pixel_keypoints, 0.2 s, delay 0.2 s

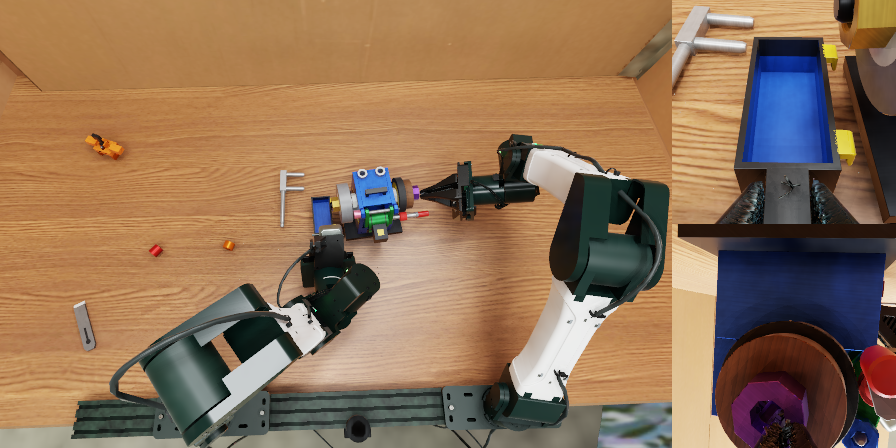R 181 -59 764, -95 5 32, -5 95 -30, 0. L -23 37 781, -10 -67 73, 99 -9 6, 16. Camera 785, 1 -37 -93

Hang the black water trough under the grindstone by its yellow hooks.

R637452496573455485575469484 L494596500494525499484527500
